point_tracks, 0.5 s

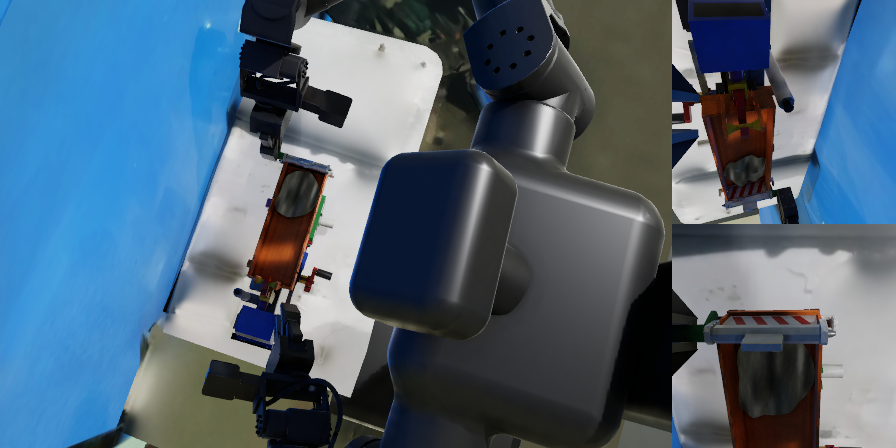R -116 -135 1076, -11 53 84, -26 80 -54, 13. L -82 153 982, -11 -60 79, 34 -77 -54, 21. Camera 1150, 0 -19 -98
0: (273.1, 103.3, 0.976)
1: (274.5, 143.1, 1.085)
2: (268.7, 156.3, 1.068)
10: (290.2, 375.0, 0.887)
11: (290.0, 308.1, 0.971)
12: (282.8, 325.4, 0.993)

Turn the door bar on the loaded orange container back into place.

0: (279.5, 90.9, 0.998)
1: (273.5, 146.0, 1.085)
2: (270.1, 151.9, 1.070)
10: (290.4, 375.1, 0.887)
11: (290.3, 308.0, 0.971)
12: (282.8, 325.7, 0.993)
